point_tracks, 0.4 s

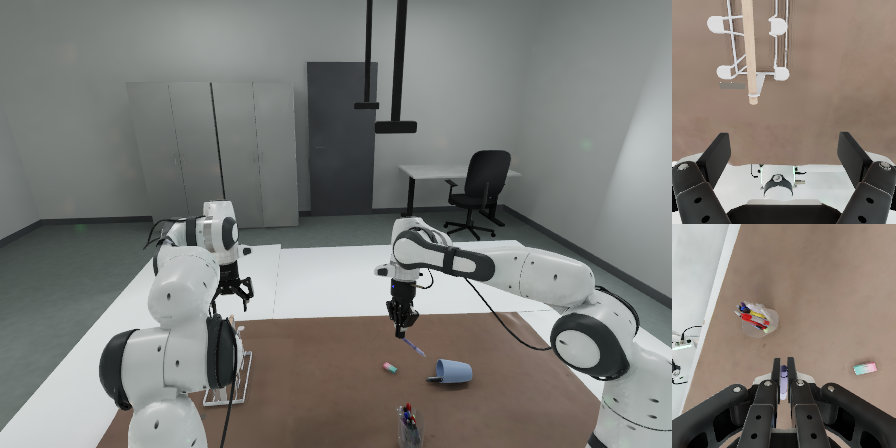R 192 327 1044, -5 100 7, -45 -8 89, 9. L -324 271 1072, 5 97 22, 99 -7 11, 88. Camera 976, 0 -93 -36
0: (402.9, 293.9, 1.036)
1: (403.3, 335.2, 1.031)
2: (397.3, 331.6, 1.057)
10: (225.9, 275.6, 1.046)
11: (248.4, 310.8, 1.078)
12: (212.3, 314.2, 1.067)

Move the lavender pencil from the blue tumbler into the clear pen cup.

0: (425.1, 300.7, 0.972)
1: (416.3, 343.9, 0.963)
2: (411.0, 340.8, 0.980)
10: (226.0, 275.6, 1.046)
11: (248.4, 310.8, 1.078)
12: (212.3, 314.2, 1.067)
